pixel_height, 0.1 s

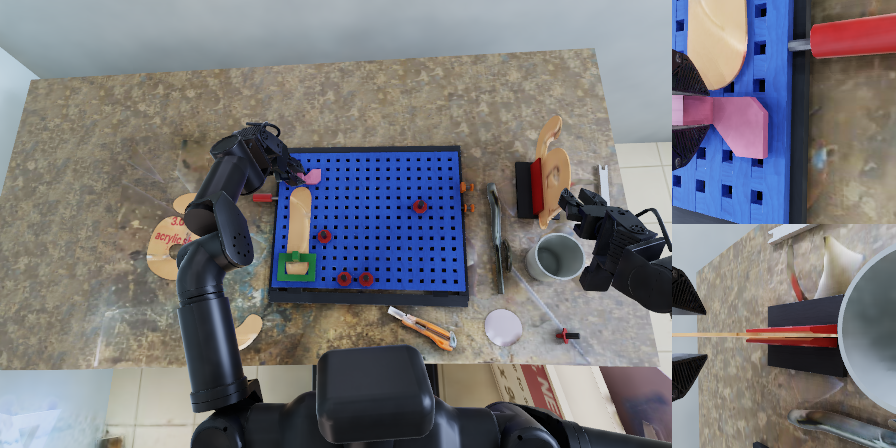R 462 912 325, 6 70 71, -100 0 8, 30. L -207 1073 464, 34 94 -1, 3 0 100, 22. Camera 1127, -9 95 28, 100 9 0

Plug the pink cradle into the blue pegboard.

R574195214500500500499 L301178052500500499478
